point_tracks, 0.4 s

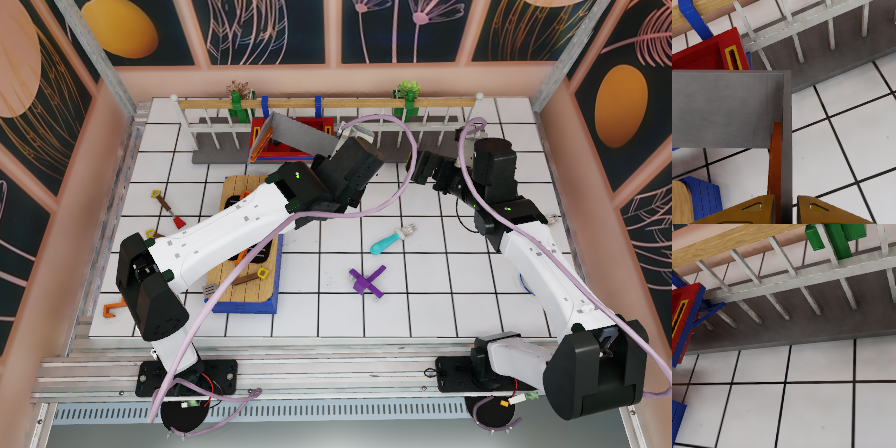R 198 -121 882, -36 -47 81, 89 8 44, 93. L 10 -106 839, 11 -38 92, 92 38 5, 4. Camera 945, 0 -48 -88
0: (471.2, 187.5, 0.785)
1: (411.8, 159.4, 0.857)
2: (456.5, 167.4, 0.907)
10: (334.5, 187.8, 0.729)
11: (347.1, 170.9, 0.840)
12: (335.6, 166.1, 0.838)

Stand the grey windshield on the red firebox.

10: (337.1, 157.6, 0.763)
11: (346.3, 130.6, 0.861)
12: (336.2, 129.3, 0.861)
